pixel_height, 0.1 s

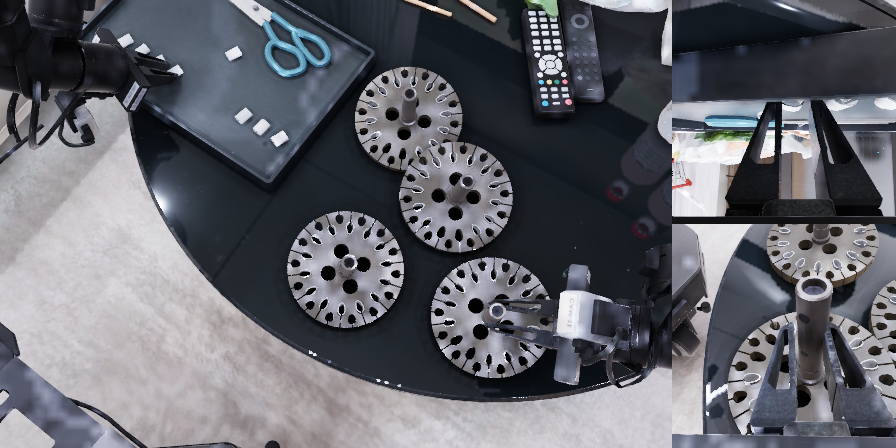R 172 696 162, -90 37 23, 18 -17 97, 17. L -225 758 501, 55 73 41, -60 0 80, 17. Camera 777, 0 93 35, 100 0 0

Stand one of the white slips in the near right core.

R500314081500500500491 L165073018500499500485
